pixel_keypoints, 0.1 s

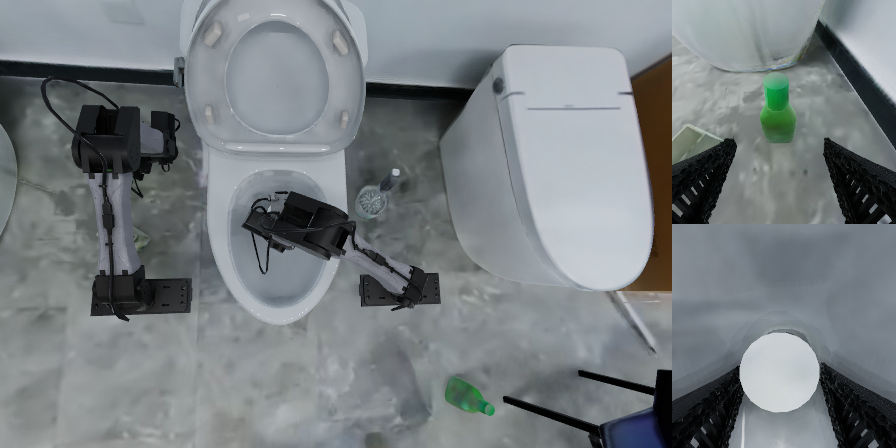R -180 -23 1135, -16 -31 94, 99 -3 15, 77. L -620 -200 1053, -90 -1 45, 11 -97 21, 94. Camera 1309, 16 -18 -97

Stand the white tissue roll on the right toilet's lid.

R444505502429487502457486500 L317393500294370501285428499
